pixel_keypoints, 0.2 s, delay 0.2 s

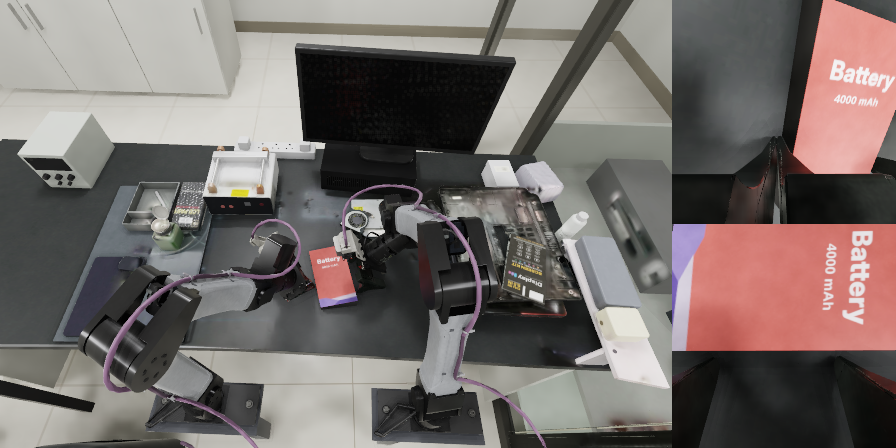R 50 130 897, -70 53 48, -22 -80 56, 86. L -67 153 886, 35 1 94, 77 -57 -28, 0. Camera 834, 1 -56 -83

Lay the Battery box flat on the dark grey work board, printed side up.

R550550497521615488508558497 L457596504483582502477588503
